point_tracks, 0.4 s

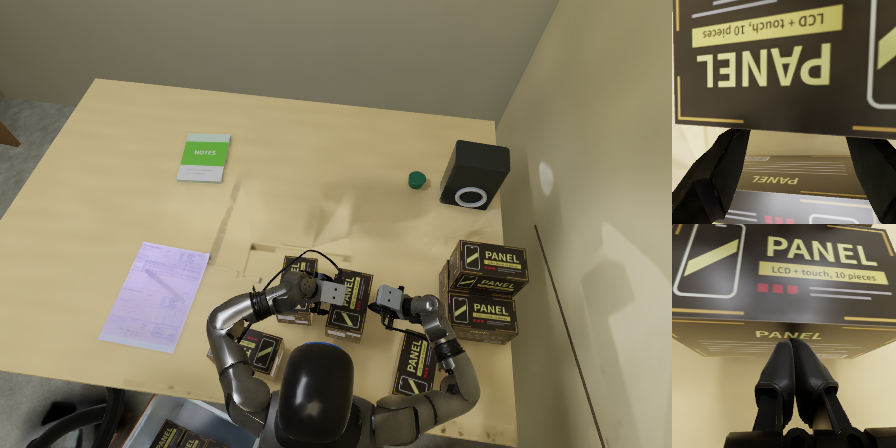R 92 218 1071, -79 12 60, 21 -87 45, 0. L -16 194 1079, 46 34 82, -22 94 -27, 67. Camera 1121, 2 -53 -85
0: (413.0, 307.5, 0.999)
1: (370.8, 311.2, 1.066)
2: (372.1, 303.8, 1.075)
10: (305.9, 288.2, 0.981)
11: (326.1, 314.4, 1.067)
12: (333.4, 281.8, 1.091)

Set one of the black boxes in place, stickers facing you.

0: (406.7, 292.4, 1.029)
1: (364.9, 297.0, 1.092)
2: (365.5, 289.6, 1.099)
10: (317.2, 284.2, 0.993)
11: (337.2, 308.5, 1.082)
12: (342.5, 276.4, 1.103)
